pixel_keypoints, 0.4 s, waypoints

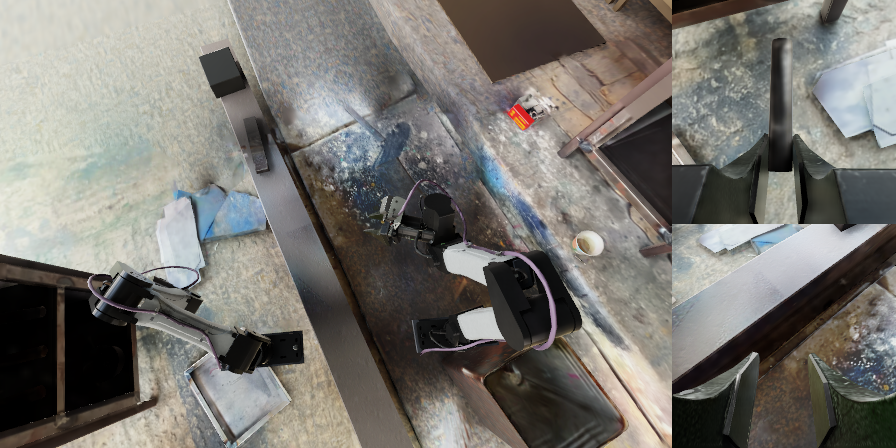R 92 0 857, -91 -19 38, 30 -92 26, 40. L -552 267 1046, -75 24 62, -2 -94 35, 19. Camera 1271, -1 -31 -95

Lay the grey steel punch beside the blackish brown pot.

R578513500531517499537483501 L341618495319624477320633484
